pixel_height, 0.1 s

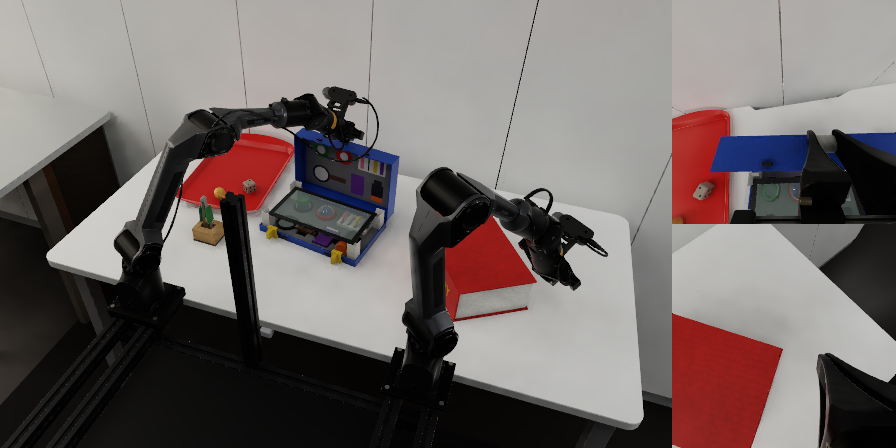R 458 837 846, 43 87 26, 51 0 -86, 0. L 33 761 1292, 38 64 67, 87 0 -49, 24. Camera 991, 0 63 77, 100 -1 0

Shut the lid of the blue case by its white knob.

R554278153500500500500 L340141229490499506489
